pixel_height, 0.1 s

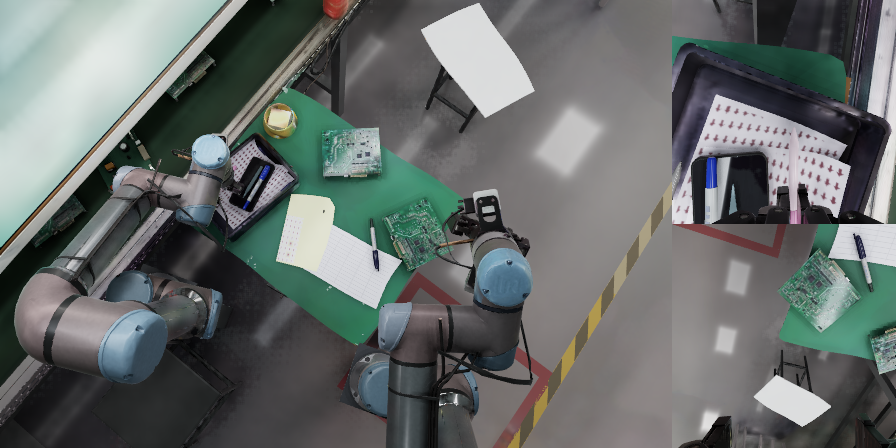R 304 1045 224, 17 87 46, -93 0 35, 88. L -295 1389 408, -10 99 6, -87 -12 48, 8. Camera 1467, 1 98 21, 100 -1 0

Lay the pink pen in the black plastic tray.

L224186056500500500492
